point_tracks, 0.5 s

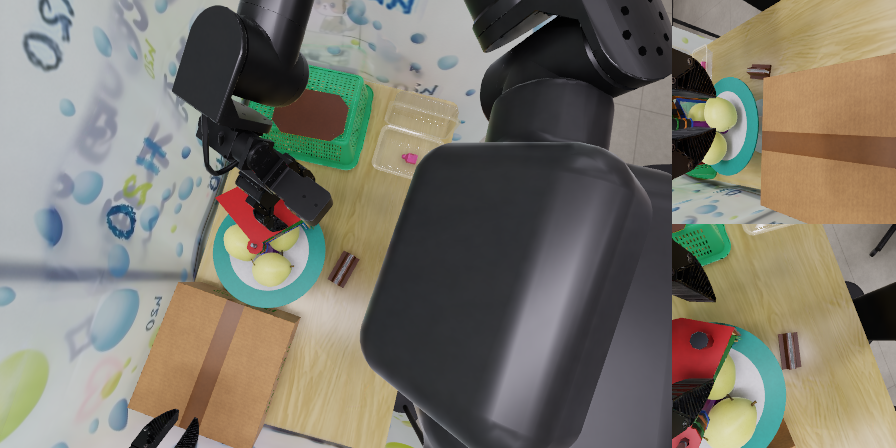R -79 -32 663, 19 30 94, -61 78 -12, 69. L -242 314 550, 25 -38 89, -93 -34 12, 27. Camera 973, 0 -16 -99
0: (271.3, 180.7, 0.551)
1: (309.1, 188.8, 0.669)
2: (279.2, 225.6, 0.657)
10: (120.5, 510.0, 0.444)
11: (168.3, 419.1, 0.553)
12: (194.7, 431.2, 0.548)

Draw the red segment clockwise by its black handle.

0: (258.6, 193.8, 0.552)
1: (291.8, 184.5, 0.672)
2: (293.2, 231.3, 0.657)
10: (120.4, 509.9, 0.444)
11: (168.0, 419.0, 0.553)
12: (194.9, 431.3, 0.548)
